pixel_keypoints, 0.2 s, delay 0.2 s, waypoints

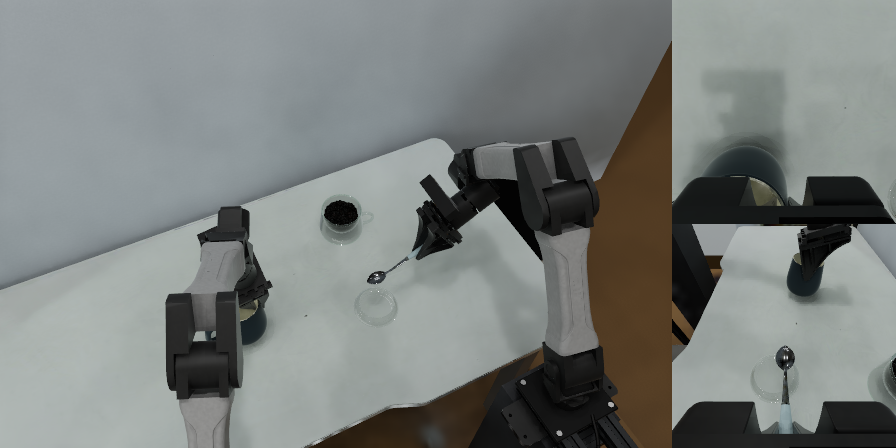R 169 59 1271, -76 62 22, -44 -73 53, 12. L -154 162 1245, 5 34 94, 90 -42 11, 10. Camera 1175, 0 -60 -80

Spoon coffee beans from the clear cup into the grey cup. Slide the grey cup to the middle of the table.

R639480471588527494586515489 L432587492443598495434604496
